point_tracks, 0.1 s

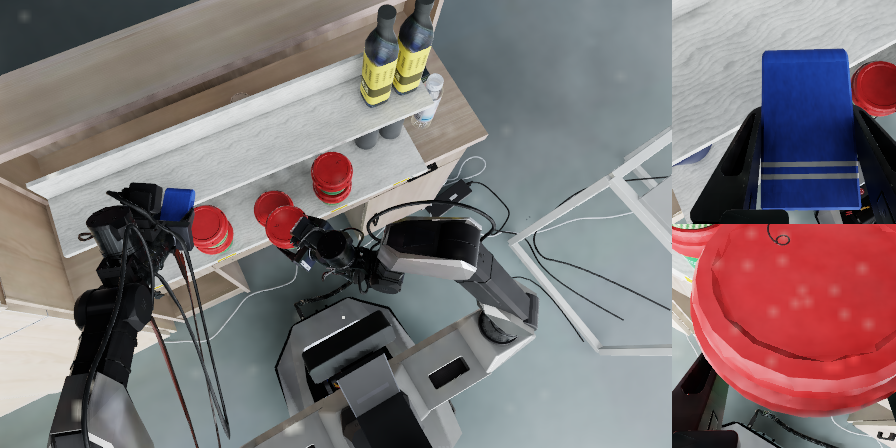R -94 20 946, -74 -36 57, 56 -80 21, 75. L -289 -19 780, 5 -54 84, 100 6 -2, 49. Camera 1117, 0 -29 -96
0: (333.4, 255.3, 0.878)
1: (280.0, 250.9, 0.936)
2: (305.3, 215.7, 0.956)
10: (147.5, 253.2, 0.680)
11: (194.2, 214.4, 0.780)
12: (155.9, 212.1, 0.781)

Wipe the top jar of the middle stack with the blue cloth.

0: (347.7, 254.8, 0.833)
1: (289.2, 261.2, 0.878)
2: (301.8, 226.0, 0.899)
10: (156.7, 283.3, 0.650)
11: (209.4, 243.2, 0.747)
12: (180.9, 235.3, 0.752)
